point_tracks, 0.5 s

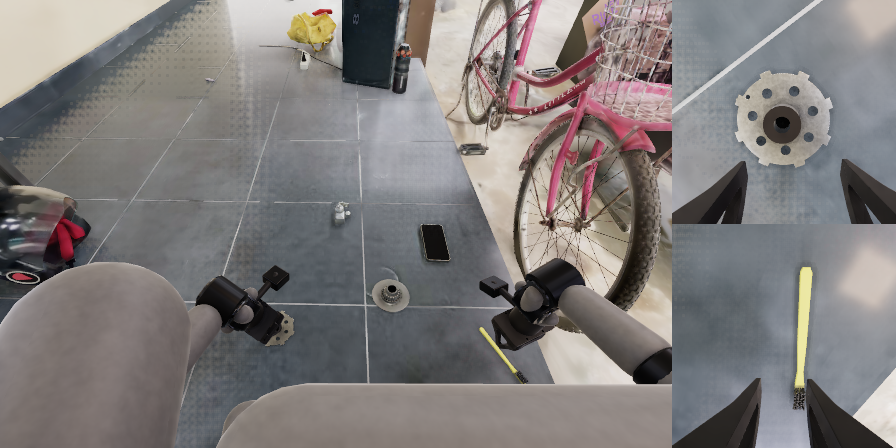R 368 253 719, -2 67 74, 92 -28 28, 28. L -156 222 750, 19 45 87, 82 42 -39, 58. Base. Camera 769, 0 -70 -72
0: (530.9, 314.8, 0.631)
1: (497.1, 345.0, 0.713)
2: (514.4, 336.6, 0.726)
10: (244.1, 310.3, 0.645)
11: (279.9, 331.8, 0.735)
12: (254.3, 313.3, 0.765)
base: (0.000, 0.000, 0.000)

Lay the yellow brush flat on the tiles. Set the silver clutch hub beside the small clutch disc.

0: (530.8, 314.8, 0.631)
1: (497.0, 345.1, 0.713)
2: (514.3, 336.7, 0.726)
10: (244.2, 310.3, 0.645)
11: (280.1, 331.9, 0.734)
12: (254.1, 313.1, 0.766)
base: (0.018, -0.001, 0.000)
